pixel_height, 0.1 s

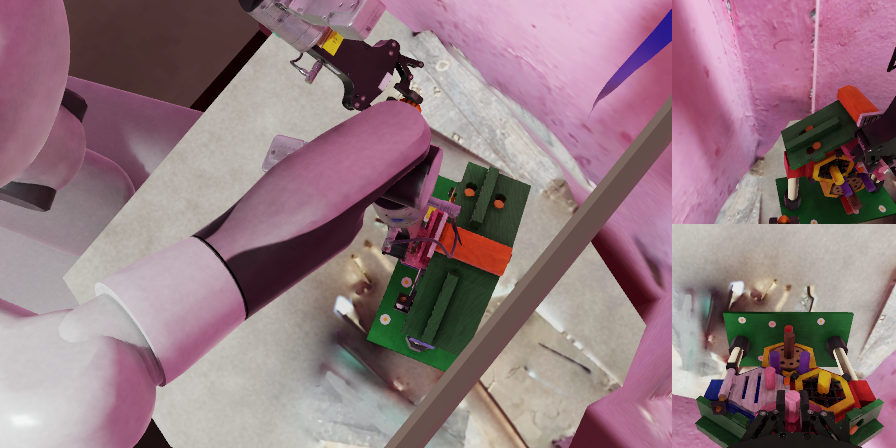R 84 1136 196, 15 99 -5, 38 -1 93, 12. L 80 1132 341, 75 50 -44, -51 2 -86, 12. Camera 1343, 0 98 18, 100 0 0

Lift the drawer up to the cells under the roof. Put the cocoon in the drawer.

R406227208501500500488 L407103212500500500488
